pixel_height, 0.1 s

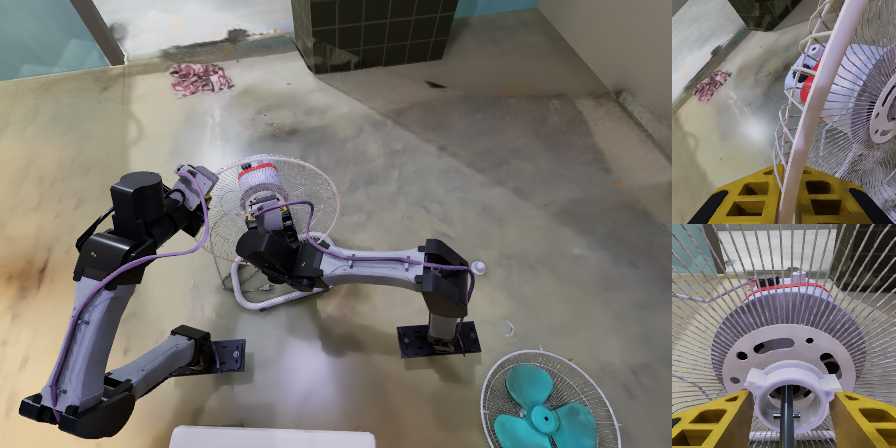R -166 688 419, -29 25 92, 95 0 30, 43. L -289 600 411, 18 52 84, 80 42 -43, 4. Camera 1088, -1 87 49, 100 1 0

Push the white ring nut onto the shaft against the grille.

R267213396500499499482 L201193488500500500496
